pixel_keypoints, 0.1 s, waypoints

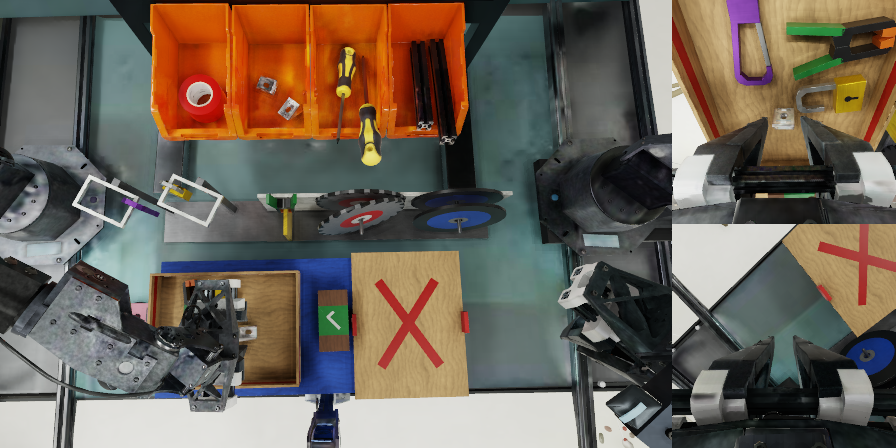R 272 128 431, -19 35 92, -77 -64 9, 20. L -135 156 549, 13 16 98, -1 -99 16, 33. Camera 682, 2 -16 -99

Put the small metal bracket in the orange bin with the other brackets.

R849656500758691501726652502 L368683499407637499407689501
